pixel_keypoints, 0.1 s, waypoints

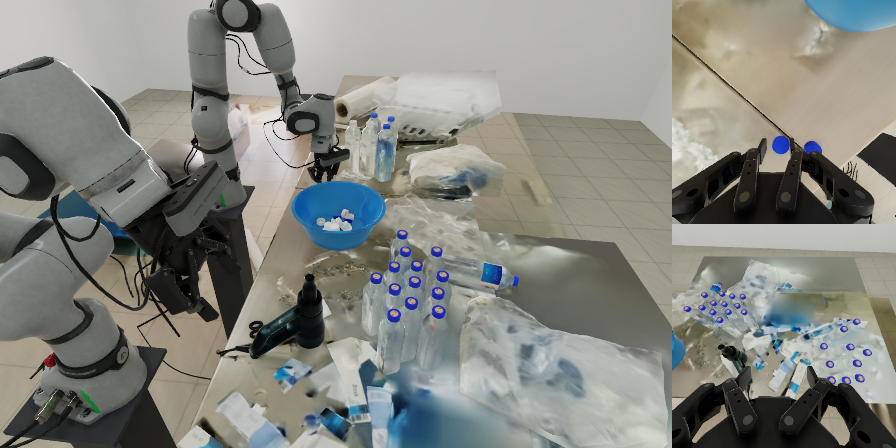R -159 103 569, 48 75 46, -13 58 -81, 90. L -46 -157 1567, 0 81 59, -82 33 -46, 41. Camera 816, 0 -81 -59

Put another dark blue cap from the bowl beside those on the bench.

L488391490480436489496429492
